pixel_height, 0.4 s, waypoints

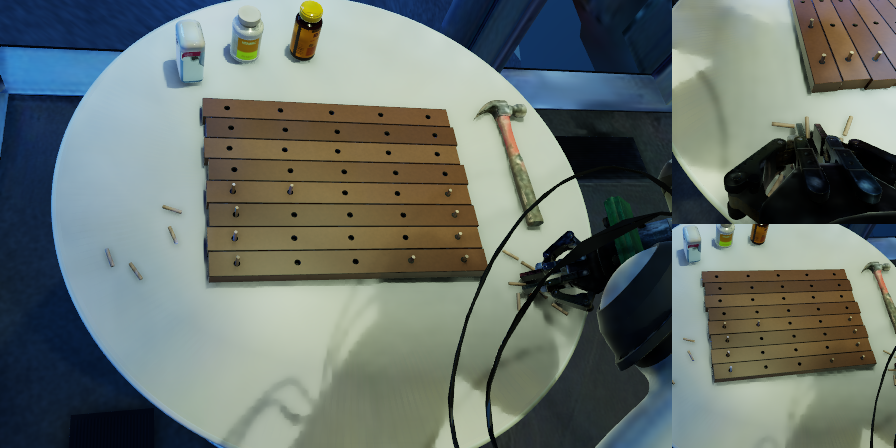R 504 833 413, -72 69 -3, -2 1 100, 18. Camera 850, 19 85 49, 98 -21 0

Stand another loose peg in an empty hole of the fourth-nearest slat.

R527283012501502498500
